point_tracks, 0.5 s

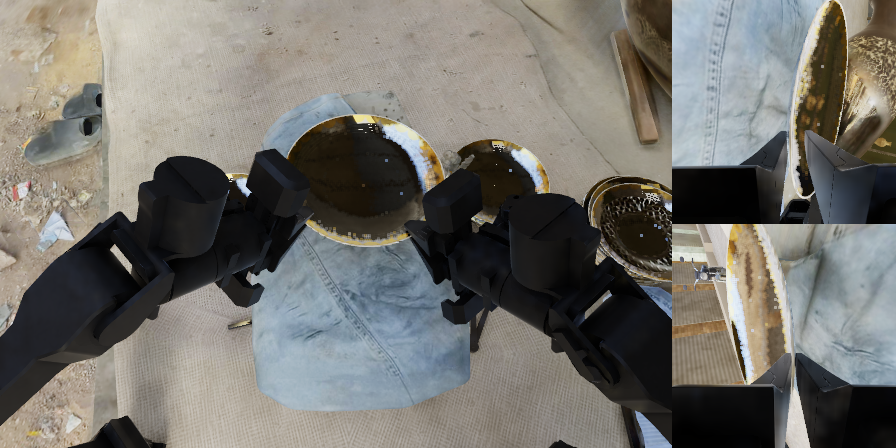R 93 6 542, -58 -37 73, 26 76 59, 2. L -39 -7 533, 62 -26 74, 38 -72 -58, 12. Camera 823, 1 -49 -87
0: (496.7, 273.6, 0.454)
1: (411.9, 222.0, 0.535)
2: (414.7, 235.5, 0.548)
10: (220.5, 249.0, 0.444)
11: (307.5, 208.1, 0.523)
12: (298.2, 227.9, 0.542)

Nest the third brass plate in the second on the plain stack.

0: (502.9, 265.9, 0.439)
1: (414.2, 214.1, 0.519)
2: (416.8, 227.1, 0.531)
10: (198.9, 247.3, 0.415)
11: (294.3, 204.9, 0.494)
12: (284.4, 226.8, 0.513)
